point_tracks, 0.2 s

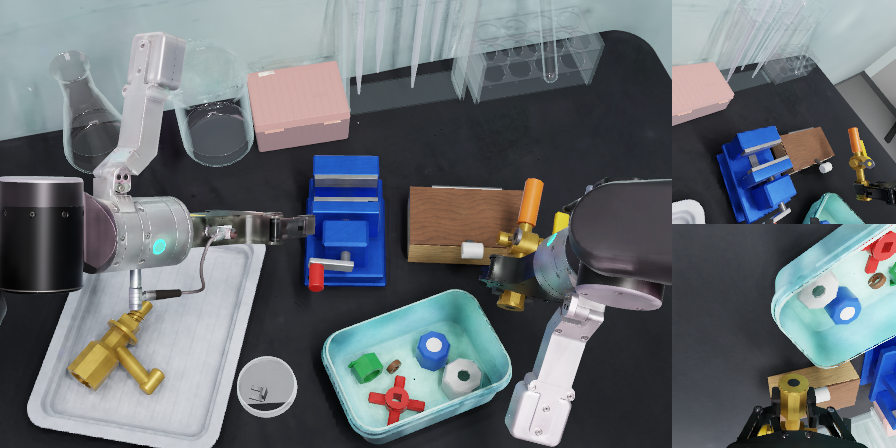R 178 63 853, -11 20 97, -96 -26 -5, 23. L -48 0 810, 65 -4 76, 76 6 -64, 35. Camera 852, 0 -53 -85
0: (559.2, 269.8, 0.736)
1: (536.4, 293.4, 0.854)
2: (495.1, 282.4, 0.852)
10: (186.3, 229.8, 0.719)
11: (306.9, 225.5, 0.793)
12: (264.9, 221.8, 0.828)

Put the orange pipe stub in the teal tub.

0: (560.9, 270.3, 0.737)
1: (527.5, 285.6, 0.856)
2: (499.0, 281.2, 0.852)
10: (213.4, 214.7, 0.724)
11: (337.3, 206.8, 0.789)
12: (298.3, 207.4, 0.827)
